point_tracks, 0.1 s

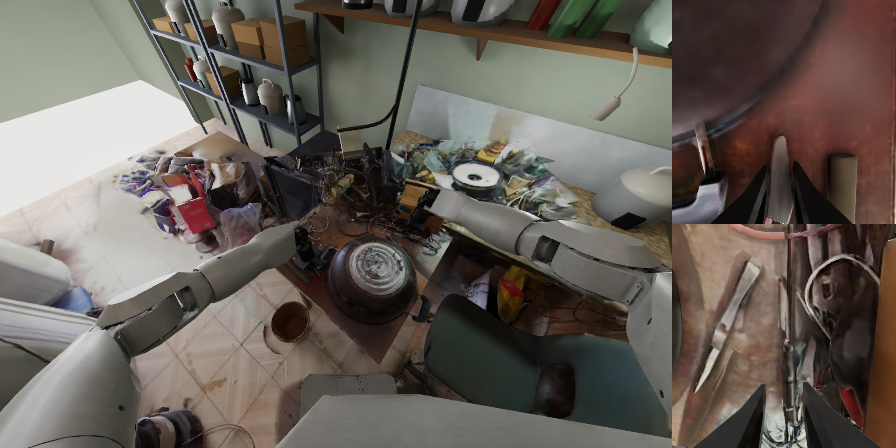R 334 25 936, -9 55 83, 50 -69 52, 26. L -86 192 869, 24 75 62, -66 59 -46, 18. Base. Head 0 54. Camera 837, -1 -59 -80
0: (423.1, 213.6, 0.837)
1: (409.6, 233.4, 0.924)
2: (412.9, 226.1, 0.948)
10: (305.3, 251.1, 0.795)
11: (311.8, 273.9, 0.860)
12: (318.2, 267.5, 0.878)
base: (0.000, 0.000, 0.000)
head: (0.000, 0.941)

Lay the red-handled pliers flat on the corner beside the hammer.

0: (422.8, 213.9, 0.840)
1: (409.4, 233.6, 0.928)
2: (412.7, 226.1, 0.952)
10: (305.4, 251.7, 0.798)
11: (313.3, 272.9, 0.867)
12: (316.7, 269.5, 0.876)
base: (0.000, 0.000, 0.001)
